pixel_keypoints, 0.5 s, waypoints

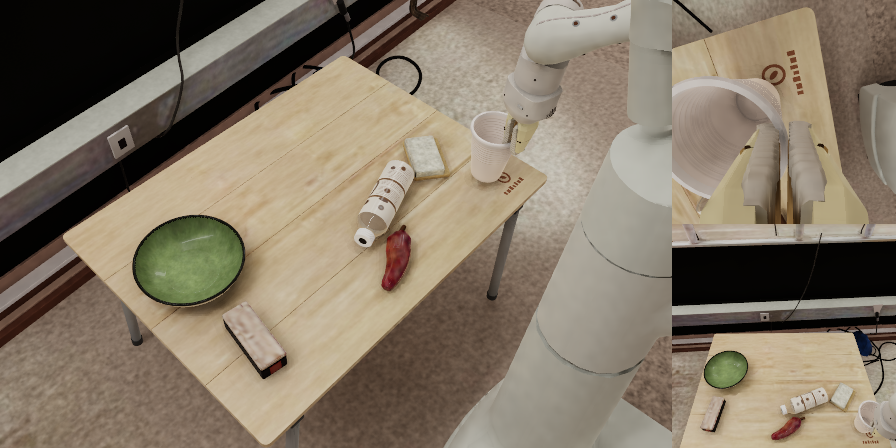R 340 -151 1272, -4 57 82, 52 71 -47, 7. Camera 1027, 0 -63 -78

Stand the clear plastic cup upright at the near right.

R690327512670387509677398512
